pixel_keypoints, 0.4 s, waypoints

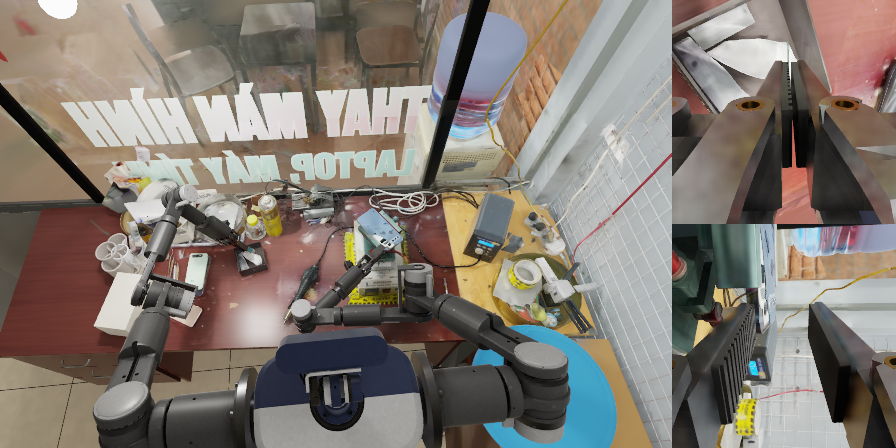R 141 90 1308, 68 -59 44, 5 -55 -83, 29. L -343 87 1494, 51 48 72, 86 -19 -48, 1. Camera 1426, -3 -51 -86

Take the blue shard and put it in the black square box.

R525577526548544515549536520 L388522521413542518412543515
